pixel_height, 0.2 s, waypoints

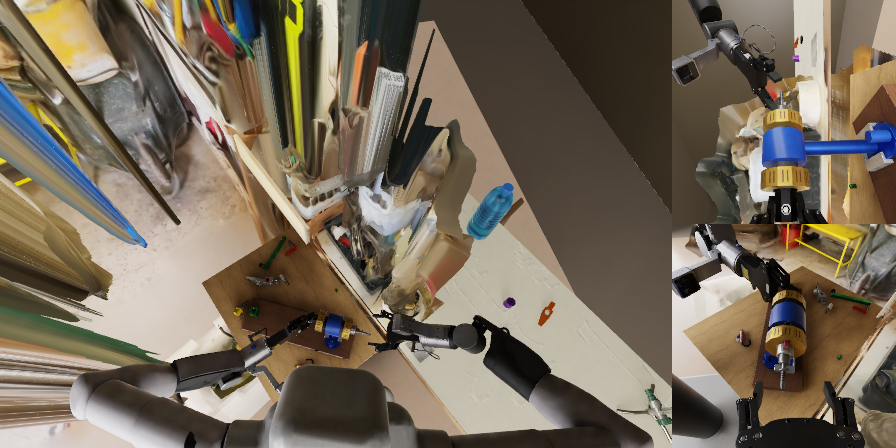R 119 1090 249, -81 56 20, 20 -6 98, 70. L -60 1103 284, 84 1 54, -1 100 0, 24. Camera 1202, 1 88 47, 100 -1 0

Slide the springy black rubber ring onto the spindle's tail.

R381329111502498497501 L311319099500500500476
